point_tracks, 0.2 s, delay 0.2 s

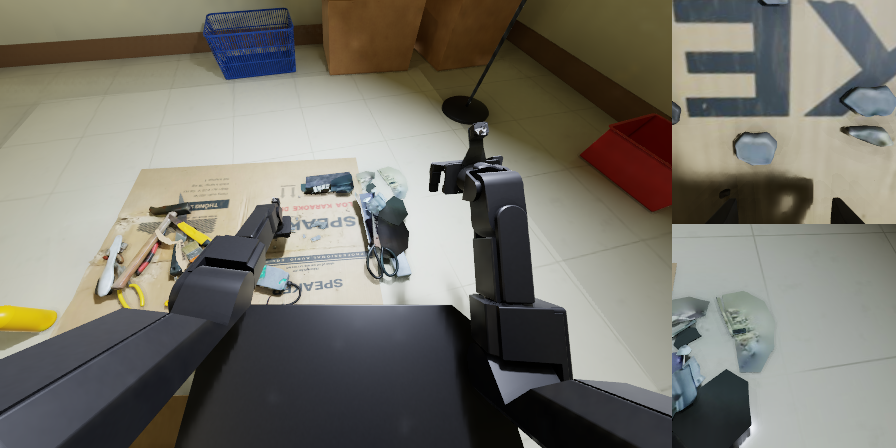R 290 -135 528, 8 -43 90, 99 -7 -12, 99. L -203 44 798, 2 45 89, 99 -10 3, 39. Base. Camera 743, 0 -50 -86
0: (478.4, 181.7, 0.420)
1: (428.2, 171.7, 0.535)
2: (479.2, 167.1, 0.520)
10: (272.8, 221.1, 0.691)
11: (289.7, 235.0, 0.799)
12: (274.0, 236.6, 0.797)
base: (0.000, 0.000, 0.000)

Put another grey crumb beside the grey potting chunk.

0: (478.4, 181.8, 0.420)
1: (428.1, 171.7, 0.535)
2: (479.2, 167.1, 0.520)
10: (272.4, 223.1, 0.697)
11: (289.1, 237.0, 0.805)
12: (273.2, 238.6, 0.803)
